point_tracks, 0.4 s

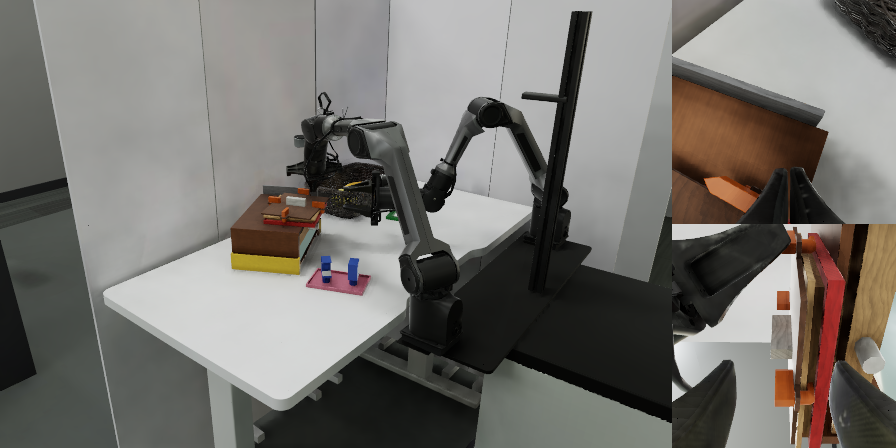R 30 -67 1436, -100 -1 1, -1 92 39, 45. L -62 -101 1486, -8 57 81, 99 -8 15, 0. Camera 636, 1 -92 -38
0: (394.2, 198.7, 1.434)
1: (347.9, 186.1, 1.423)
2: (347.5, 209.9, 1.448)
10: (315.0, 156.0, 1.388)
11: (316.4, 186.0, 1.487)
12: (309.0, 186.5, 1.484)

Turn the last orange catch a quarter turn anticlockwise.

0: (394.2, 198.7, 1.434)
1: (347.9, 185.9, 1.423)
2: (347.5, 209.9, 1.448)
10: (309.8, 157.1, 1.389)
11: (310.9, 187.4, 1.488)
12: (303.5, 187.8, 1.485)
